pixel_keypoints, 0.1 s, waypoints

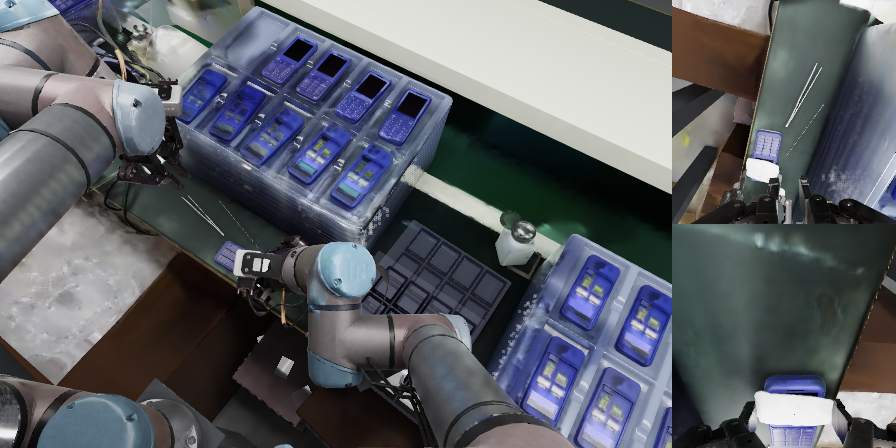R -145 89 870, -54 8 84, -51 76 -40, 68. L -260 -77 754, 36 54 76, 33 -84 44, 20. Camera 834, 0 -47 -88

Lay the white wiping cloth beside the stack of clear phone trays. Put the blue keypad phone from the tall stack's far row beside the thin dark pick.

R467594457454566460433591483 L293355499348418498339443501
